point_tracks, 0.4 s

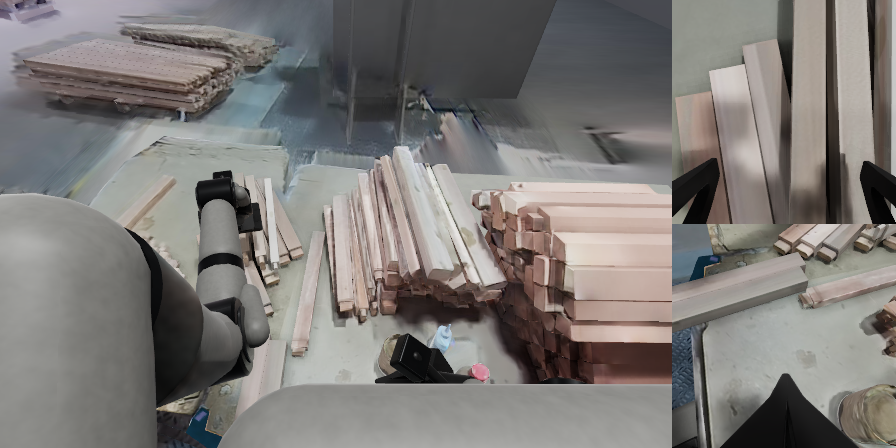R 72 245 508, -75 16 65, 41 -65 63, 0. L -248 5 815, -15 21 97, 97 -17 18, 88. Base. Camera 681, 1 -70 -71
0: (460.6, 398.1, 0.431)
1: (380.9, 390.1, 0.502)
2: (385.2, 377.6, 0.515)
10: (226.5, 214.5, 0.699)
11: (257.1, 222.5, 0.825)
12: (212.2, 230.0, 0.805)
base: (0.000, 0.000, 0.000)

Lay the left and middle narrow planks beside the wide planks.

0: (460.6, 398.3, 0.431)
1: (380.9, 390.2, 0.502)
2: (385.1, 377.6, 0.515)
10: (226.4, 214.6, 0.699)
11: (257.3, 222.5, 0.825)
12: (211.8, 230.1, 0.805)
base: (0.019, -0.003, 0.000)
